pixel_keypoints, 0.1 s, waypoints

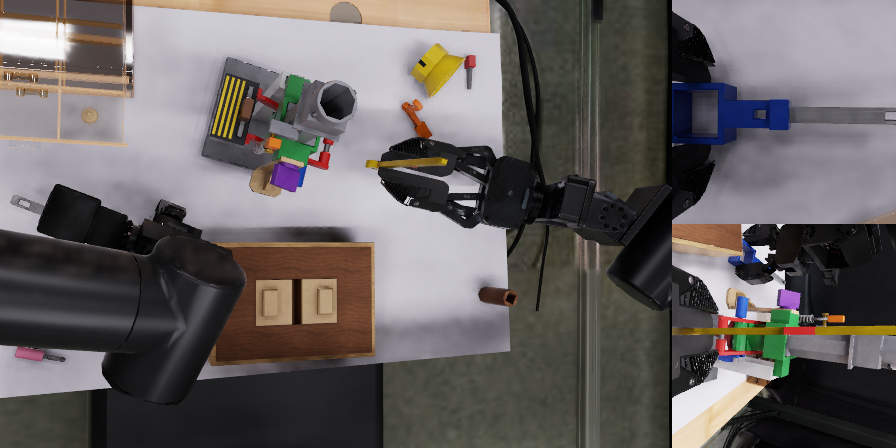R 66 -68 742, -97 -24 1, 23 -97 -2, 6. L -241 34 803, -39 1 92, 34 -93 15, 50. Camera 876, 30 -4 -95

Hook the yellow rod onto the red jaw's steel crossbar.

R640440505542416497546391500 L327545499317525495310555503
